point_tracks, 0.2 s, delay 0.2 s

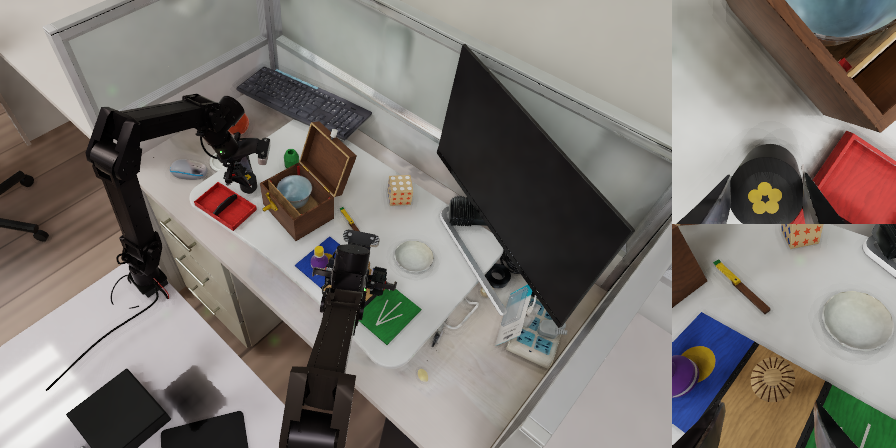R 52 98 1142, 19 -20 96, 97 21 -15, 55. L -230 -122 1364, 36 59 72, -4 79 -62, 45. Camera 1063, 0 -61 -79
0: (351.0, 286.5, 1.026)
1: (343.1, 265.3, 1.147)
2: (376.9, 272.9, 1.136)
10: (223.6, 144.9, 1.277)
11: (245.7, 186.2, 1.344)
12: (249.2, 167.9, 1.384)

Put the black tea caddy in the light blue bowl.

0: (350.9, 286.5, 1.026)
1: (343.2, 265.4, 1.147)
2: (376.7, 272.9, 1.136)
10: (223.6, 145.8, 1.279)
11: (245.5, 189.3, 1.341)
12: (249.9, 165.9, 1.392)
